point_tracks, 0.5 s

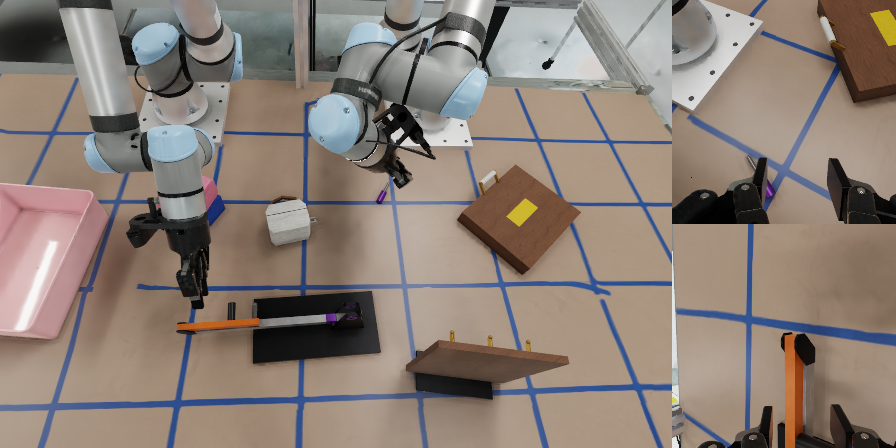R -269 145 732, 1 93 38, -11 -37 92, 43. L 142 -124 816, 49 8 87, 48 80 -35, 45. Camera 838, 6 -50 -86
0: (190.1, 242.2, 0.686)
1: (196.2, 306.6, 0.702)
2: (203.4, 288.8, 0.761)
10: (379.2, 154.2, 0.712)
11: (408.6, 179.0, 0.805)
12: (392.5, 156.8, 0.828)

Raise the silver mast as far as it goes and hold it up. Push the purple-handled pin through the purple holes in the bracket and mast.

0: (190.2, 242.3, 0.687)
1: (196.2, 306.7, 0.703)
2: (203.6, 288.7, 0.762)
10: (372.7, 194.9, 0.840)
11: (395.3, 191.9, 0.943)
12: (372.3, 181.2, 0.956)
